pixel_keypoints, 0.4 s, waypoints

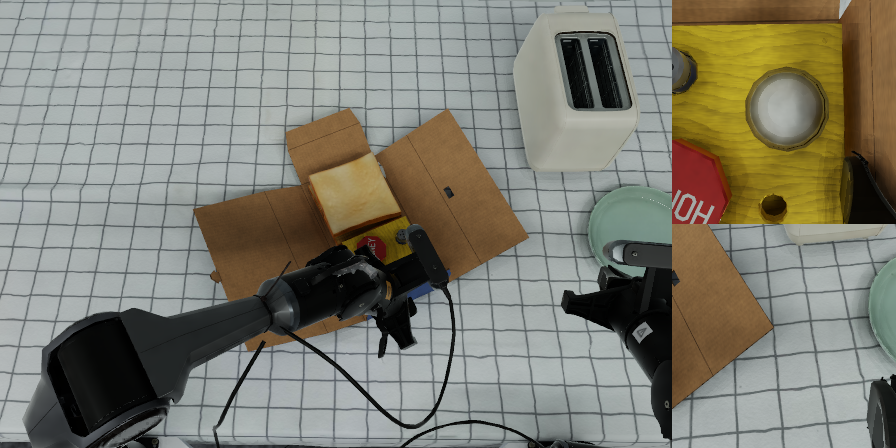R 329 64 694, 7 -37 93, 100 8 -4, 0. L 91 110 819, 37 22 90, 40 84 -37, 22. Camera 857, 0 -39 -92

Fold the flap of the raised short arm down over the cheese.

R814660500762578500779580500 L539574422574615431559570434
